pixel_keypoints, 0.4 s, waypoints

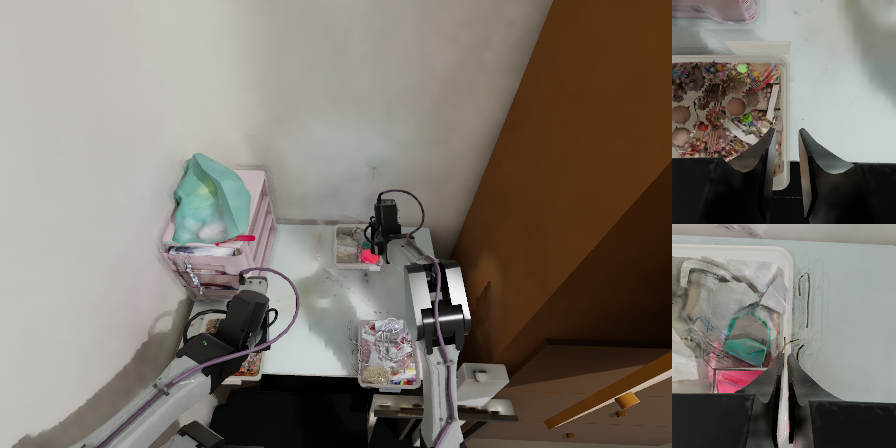R 136 67 1059, 1 -9 100, 100 0 -1, 3. L -179 252 805, 2 -4 100, 100 2 -2, 19. Camera 868, -1 -67 -74

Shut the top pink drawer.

R549543500538534500551534500 L410695510434663508415662508
